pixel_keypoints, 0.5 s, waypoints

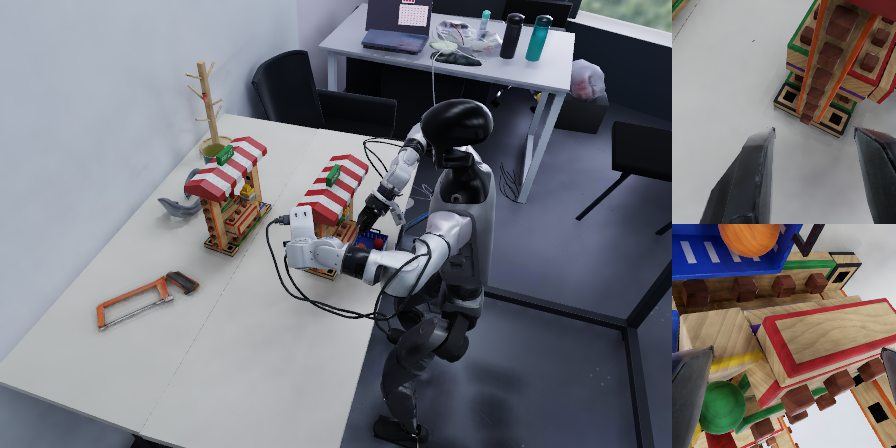R 64 7 1254, -57 78 25, 0 31 -95, 70. L -65 43 1057, -2 -8 100, 99 -10 1, 32. Camera 972, 0 -72 -70

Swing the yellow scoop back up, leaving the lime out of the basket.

R549449499522494499523510498 L469539500482526500462530500
